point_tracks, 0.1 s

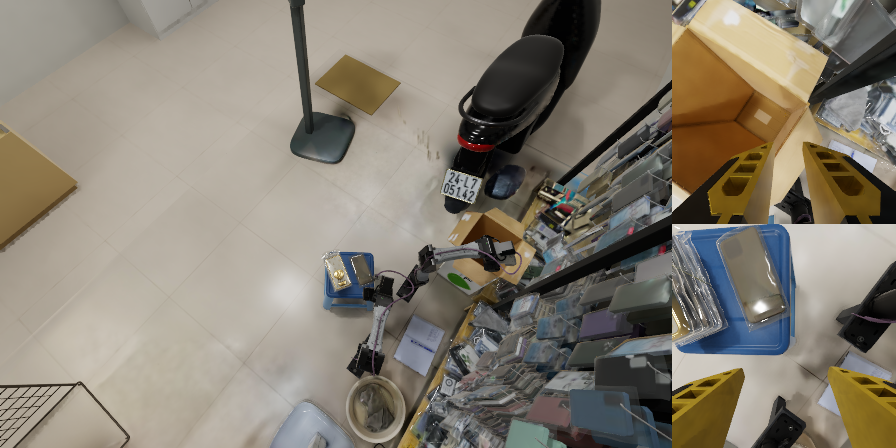R 199 337 1630, -5 4 100, 100 2 5, 84. L 737 191 1558, 48 41 78, -9 90 -42, 28. Camera 1801, 0 -42 -91
0: (380.8, 296.8, 1.510)
1: (365.9, 292.4, 1.628)
2: (387.0, 292.7, 1.632)
10: (489.9, 256.1, 1.465)
11: (493.6, 269.5, 1.548)
12: (492.4, 259.8, 1.568)

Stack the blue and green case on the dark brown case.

0: (384.1, 305.8, 1.498)
1: (370.4, 297.6, 1.618)
2: (391.0, 302.8, 1.617)
10: (489.9, 256.1, 1.465)
11: (493.6, 269.6, 1.548)
12: (492.4, 259.8, 1.569)
